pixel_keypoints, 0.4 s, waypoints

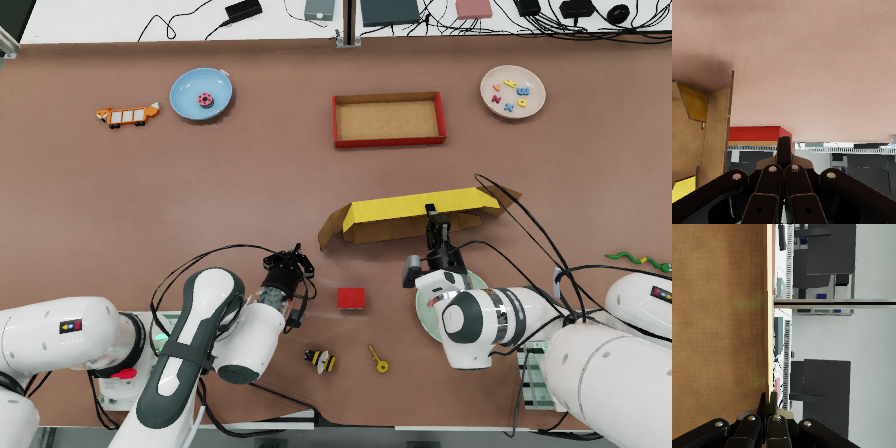R 226 -35 831, -11 -87 48, -3 -48 -87, 4. L -97 62 881, 21 -56 80, -97 -19 12, 0. Camera 938, -2 -33 -94

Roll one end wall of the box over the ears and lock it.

R605547508591482505592477512 L447586500457535501467538499
